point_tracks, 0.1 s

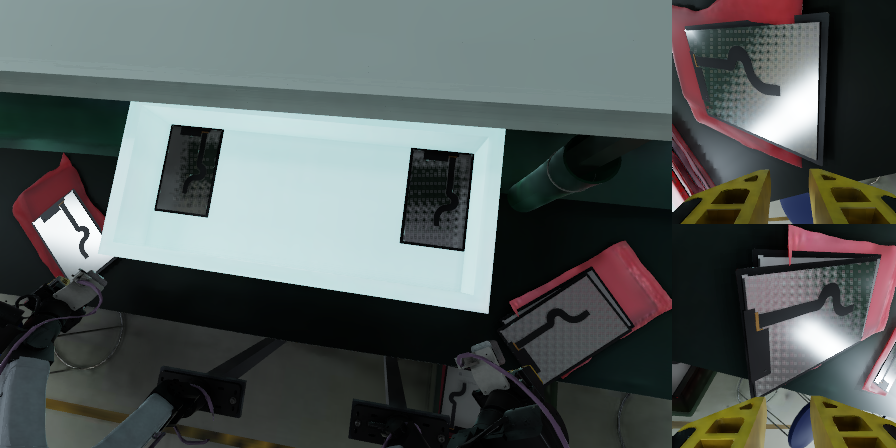R 340 280 664, 62 -25 74, 55 -53 -64, 23. L -595 142 800, -29 -37 88, 54 69 48, 20. Camera 840, -12 -13 -99
0: (501.4, 416.9, 0.575)
1: (509.5, 377.7, 0.678)
2: (529.7, 371.7, 0.650)
10: (47.8, 320.2, 0.695)
11: (77.8, 292.8, 0.810)
12: (62.0, 282.0, 0.791)

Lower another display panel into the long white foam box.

0: (503.6, 416.8, 0.583)
1: (513.8, 375.7, 0.682)
2: (533.8, 370.7, 0.653)
10: (47.4, 322.5, 0.699)
11: (74.4, 292.0, 0.811)
12: (58.0, 282.2, 0.790)
